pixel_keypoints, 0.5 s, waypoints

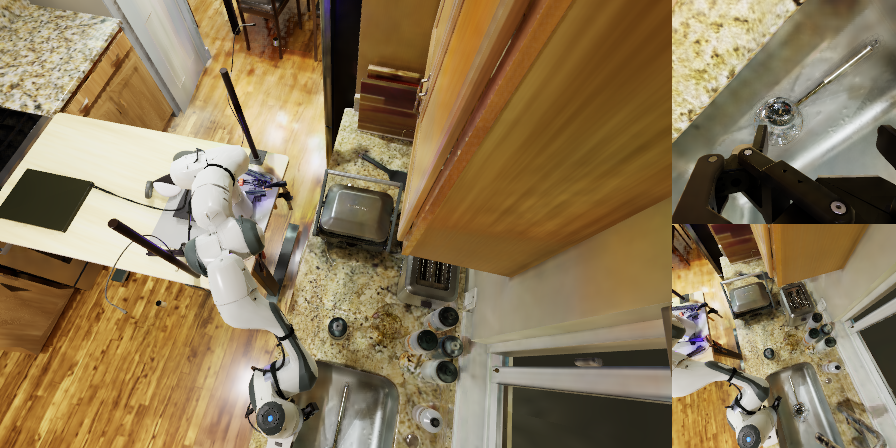R -116 640 1069, 12 52 84, 85 -49 19, 85. Camera 1355, 0 -40 -92

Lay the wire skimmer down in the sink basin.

R456796492450812491478784492
